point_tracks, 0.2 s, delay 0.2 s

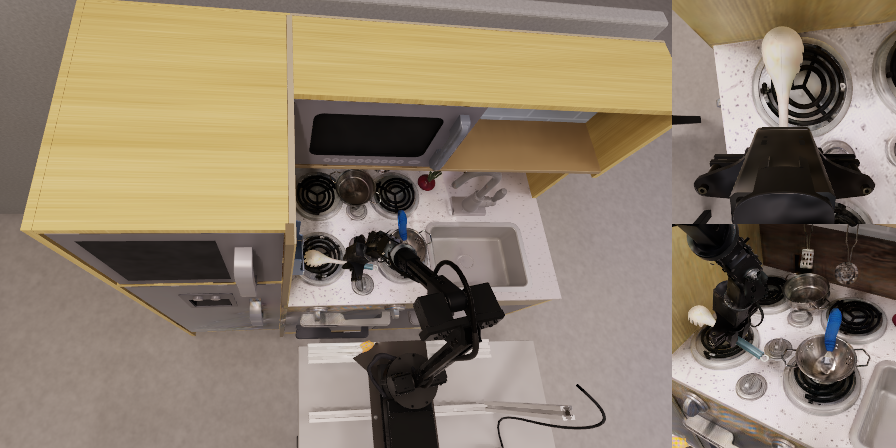R 28 86 905, -46 30 84, 9 -92 38, 13. Camera 1005, 13 -37 -92
0: (378.3, 249.3, 0.804)
1: (348.2, 269.7, 0.899)
2: (349.4, 255.6, 0.911)

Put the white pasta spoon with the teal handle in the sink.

0: (383.3, 248.3, 0.797)
1: (352.7, 266.5, 0.894)
2: (353.4, 257.8, 0.901)
